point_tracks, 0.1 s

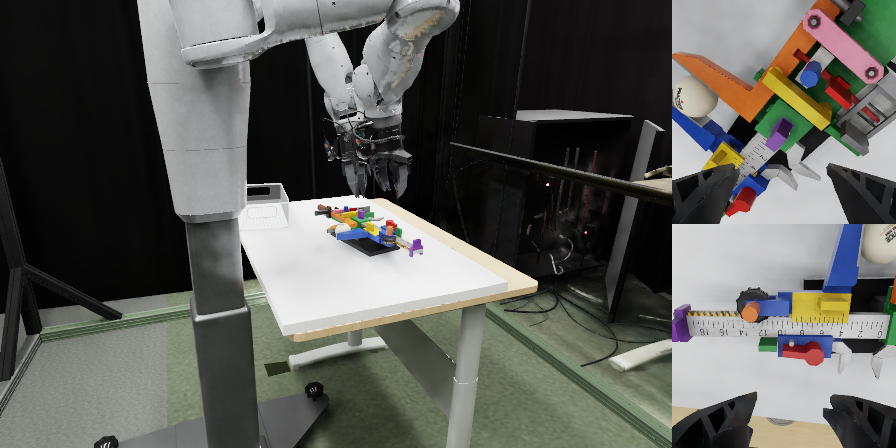R 137 -84 1027, 15 89 43, -53 -29 80, 44. L 66 -83 1154, 15 99 -1, 38 -5 92, 52. Camera 422, 0 -95 -32
0: (388.7, 139.5, 0.976)
1: (402.4, 191.9, 1.002)
2: (385.3, 185.8, 1.053)
10: (353.9, 148.7, 1.155)
11: (365.1, 193.3, 1.187)
12: (356.1, 192.8, 1.120)

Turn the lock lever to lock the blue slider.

0: (389.2, 138.5, 0.976)
1: (403.0, 191.0, 1.002)
2: (385.8, 184.8, 1.053)
10: (353.8, 148.6, 1.155)
11: (365.1, 193.2, 1.187)
12: (356.0, 192.7, 1.120)
